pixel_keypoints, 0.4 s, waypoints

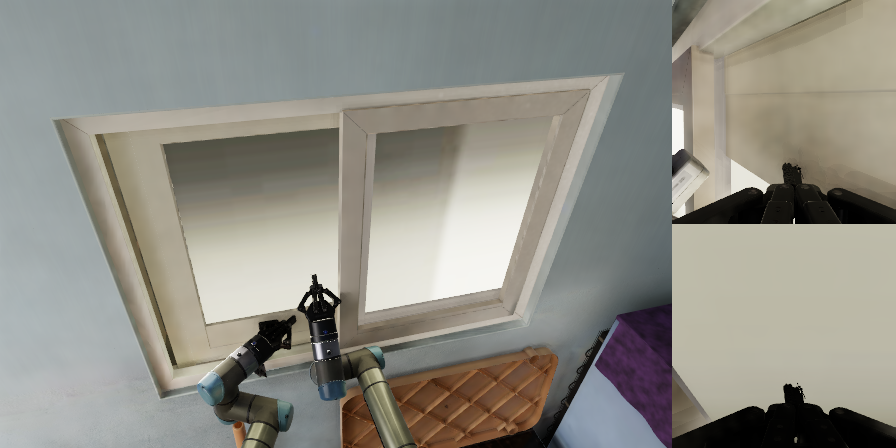R -60 156 1252, -18 -97 19, -97 14 -20, 1. L -133 289 1328, 62 -46 64, -79 -36 50, 0. Camera 1750, 0 -81 -58

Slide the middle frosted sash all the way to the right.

R484648502478583502474585504 L425682501452642501457647501
